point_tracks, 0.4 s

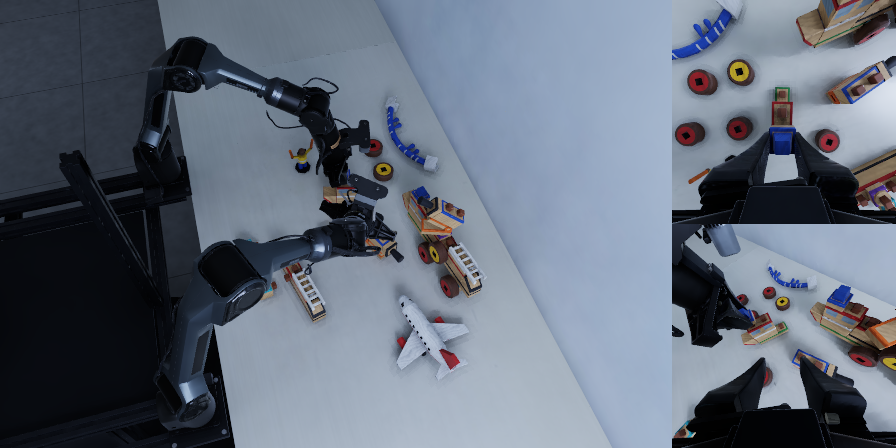R 56 -22 1204, 15 -19 97, 91 41 -5, 45. L 15 -116 1302, 26 53 80, 3 83 -56, 31. Camera 1129, 0 -56 -83
0: (355.9, 224.9, 1.087)
1: (348.3, 207.8, 1.205)
2: (375.8, 220.2, 1.202)
10: (328.3, 140.5, 1.205)
11: (342.6, 182.8, 1.287)
12: (341.9, 165.9, 1.316)

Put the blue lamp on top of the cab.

0: (355.8, 225.0, 1.087)
1: (348.3, 207.9, 1.206)
2: (375.9, 220.3, 1.202)
10: (328.1, 143.3, 1.211)
11: (342.3, 183.3, 1.296)
12: (341.8, 170.1, 1.318)
